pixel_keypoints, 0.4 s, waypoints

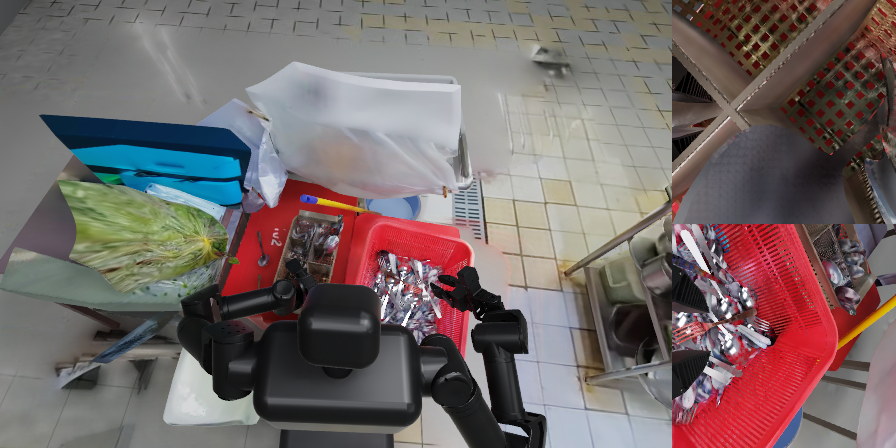R 338 197 1192, -46 -18 87, 79 -53 30, 31. L -84 306 1383, 6 49 87, 83 -51 23, 21. Camera 1386, 0 -50 -87

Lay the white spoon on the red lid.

R628607500594596499607580501 L473592488481610482477615485
